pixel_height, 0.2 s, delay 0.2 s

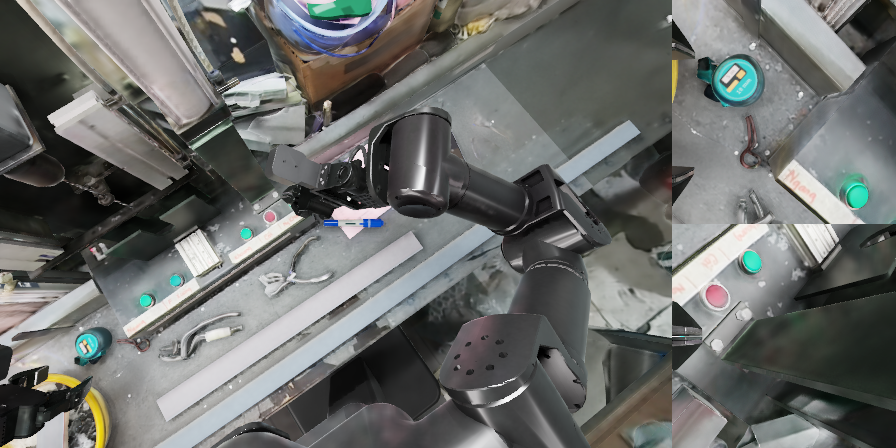R -92 626 181, -63 76 13, 20 0 98, 0. L -496 641 -161, 5 97 26, 98 0 -21, 78. Camera 759, 0 98 20, 100 0 0

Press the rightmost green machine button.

R291198127500500500500 L068378118500500500501
